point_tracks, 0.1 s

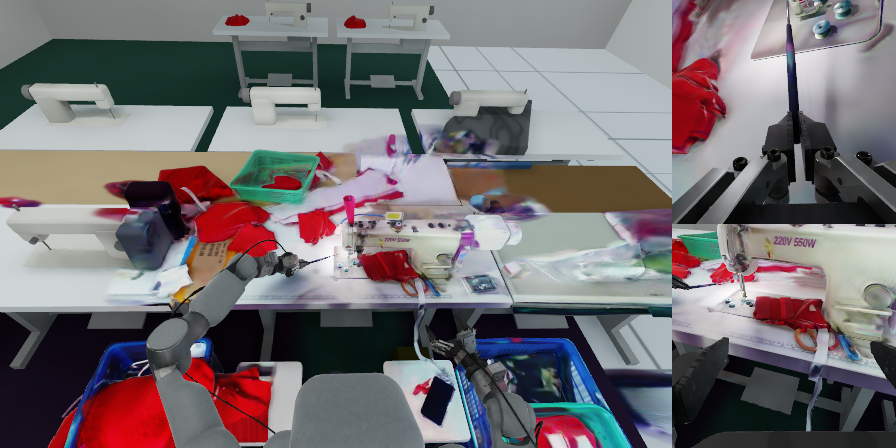R 321 298 1018, -29 -50 82, 95 -22 20, 100. L -117 159 1328, 65 4 76, 30 91 -30, 5. Camera 1108, 2 -69 -72
0: (463.6, 352.5, 0.920)
1: (422.6, 326.2, 1.006)
2: (457.4, 315.3, 1.030)
10: (284.0, 265.1, 1.237)
11: (307.6, 266.4, 1.325)
12: (306.0, 260.6, 1.332)

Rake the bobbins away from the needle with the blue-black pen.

10: (285.9, 263.2, 1.245)
11: (308.5, 263.8, 1.336)
12: (307.4, 259.0, 1.341)
